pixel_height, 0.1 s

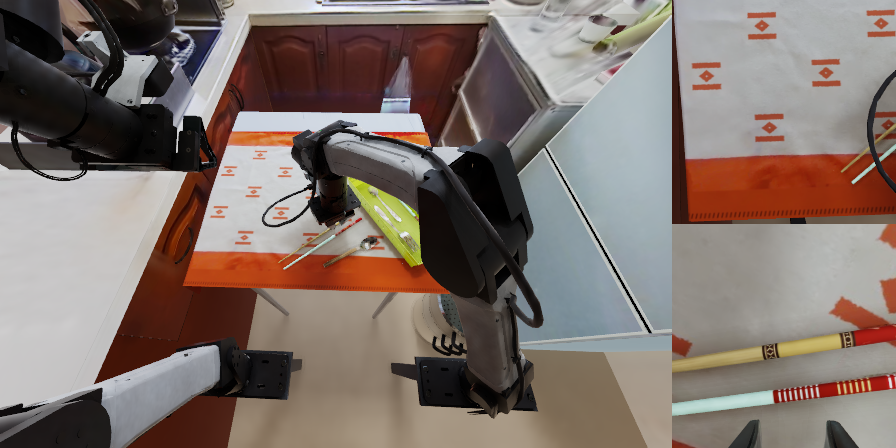R -10 511 293, 2 100 -2, 89 -1 45, 23. L -237 248 252, 2 89 46, 100 -1 -4, 98. Camera 558, -2 87 49, 100 2 0

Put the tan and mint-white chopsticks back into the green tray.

R332223058500433500499 L176159310
